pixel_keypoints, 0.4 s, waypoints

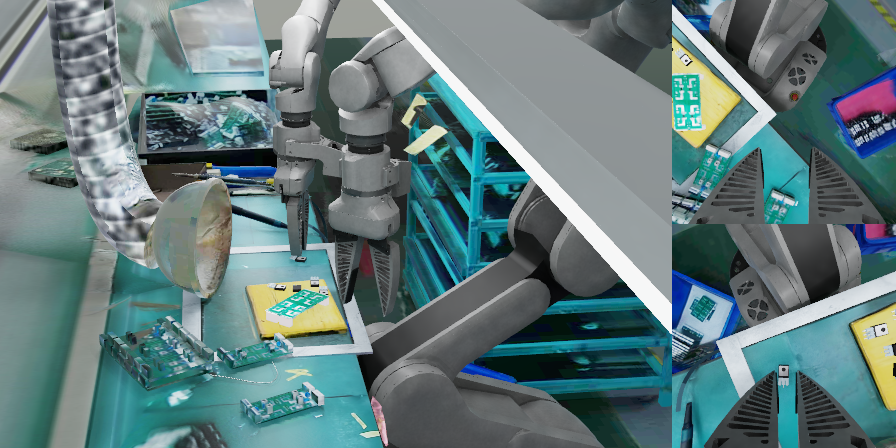R -70 40 2065, 0 93 36, -23 35 -91, 23. L 47 113 1643, 1 93 37, 81 21 -54, 63. Camera 815, 0 -93 -36

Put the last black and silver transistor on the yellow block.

R463445502466530501461540503 L531502500555623499508601501
